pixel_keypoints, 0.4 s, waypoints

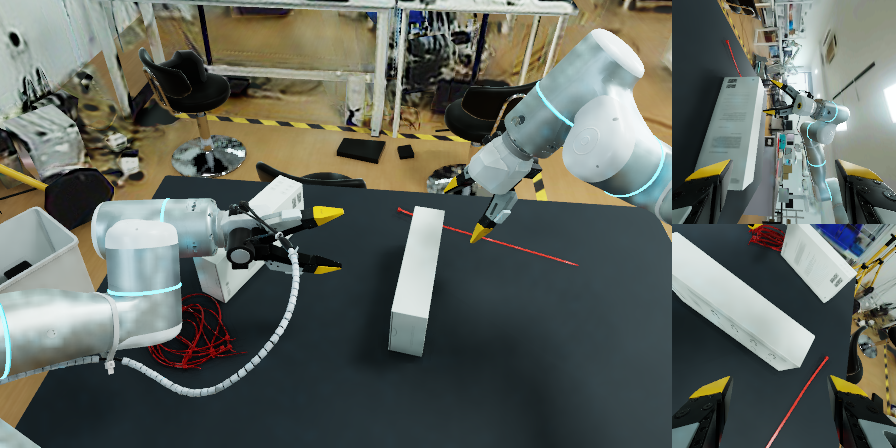R 245 -18 1016, -50 59 64, -31 -81 50, 109. L 6 28 858, 100 -2 8, 3 -75 -66, 110. Camera 792, 0 -74 -67

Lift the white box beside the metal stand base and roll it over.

R597457405624546433551521399 L432527500505482502502564498
